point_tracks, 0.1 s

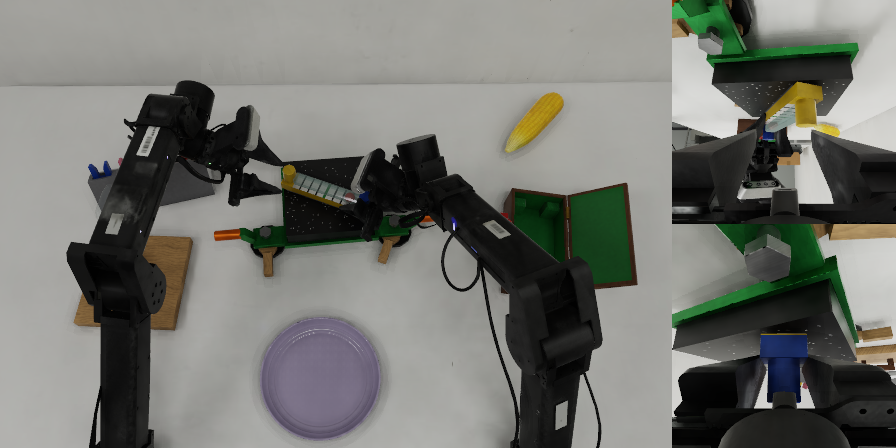R 24 -43 937, -72 4 69, -37 82 -44, 32. L -105 -83 902, 78 29 55, 0 -89 46, 53. Camera 885, -2 -47 -88
0: (402.3, 195.2, 0.854)
1: (354.0, 189.2, 0.948)
2: (343.6, 211.8, 0.925)
10: (214.0, 151.6, 0.836)
11: (277.4, 159.4, 0.919)
12: (275.3, 194.4, 0.885)

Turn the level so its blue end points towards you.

0: (393.3, 205.2, 0.834)
1: (349.2, 192.2, 0.929)
2: (342.3, 199.7, 0.922)
10: (213.9, 151.6, 0.836)
11: (277.4, 159.1, 0.919)
12: (275.2, 194.7, 0.885)
